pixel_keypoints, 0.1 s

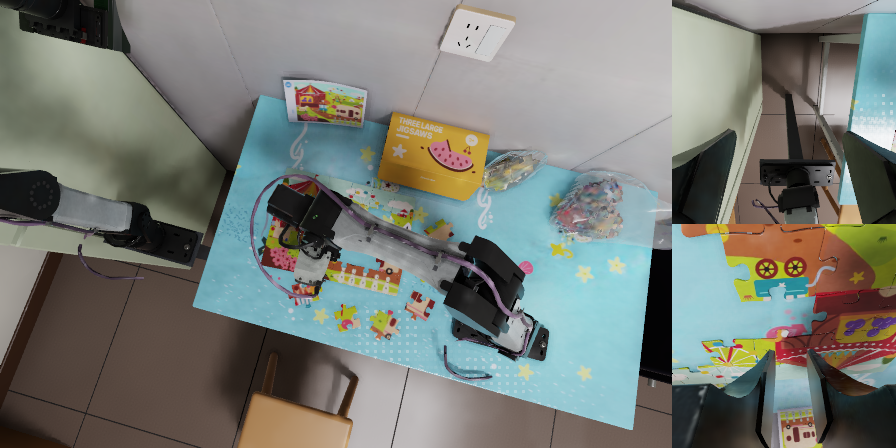R -19 -6 808, -5 15 99, -97 -25 -1, 26. L -385 -301 594, 14 -29 95, 97 24 -7, 87. Camera 832, 0 -18 -98

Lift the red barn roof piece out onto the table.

R494481516502500513485493514 L195196500294233500234212500
